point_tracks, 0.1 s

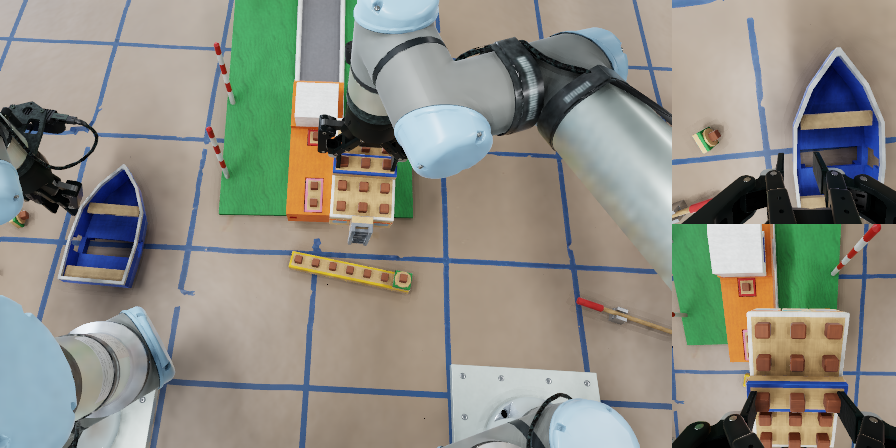R 44 -90 750, -4 37 93, 100 7 2, 77. L -470 -30 873, -1 39 92, 99 14 -5, 33. Camera 900, 1 -39 -92
0: (374.9, 117.1, 0.639)
1: (332.9, 160.9, 0.749)
2: (398.3, 165.7, 0.751)
10: (24.4, 172.6, 0.762)
11: (78.0, 208.7, 0.871)
12: (48.7, 204.5, 0.874)

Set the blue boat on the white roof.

0: (373.8, 121.1, 0.644)
1: (346.6, 164.8, 0.755)
2: (385.3, 166.8, 0.755)
10: (24.3, 172.5, 0.762)
11: (78.2, 208.6, 0.871)
12: (48.5, 204.3, 0.874)
